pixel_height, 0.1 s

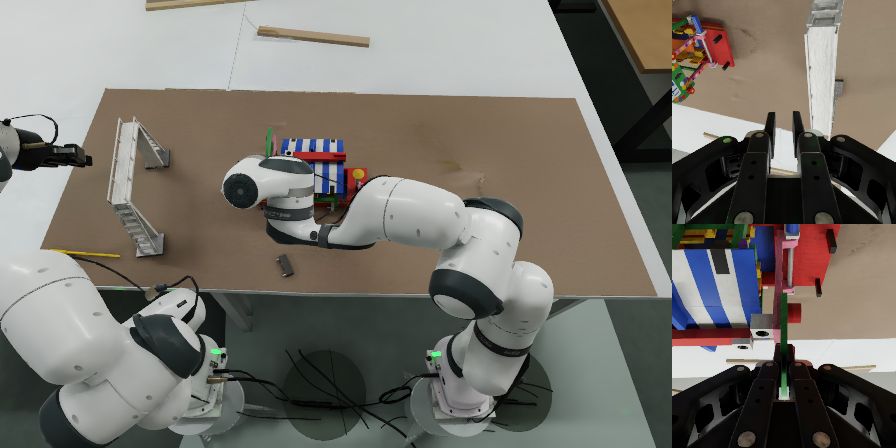R -171 894 651, -1 70 71, -100 -2 1, 7. L -538 725 523, 26 86 44, -96 28 2, 17. Camera 1126, 2 89 46, 100 -2 0

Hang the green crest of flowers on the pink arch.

R268162229500500500493 L083161401500500500499
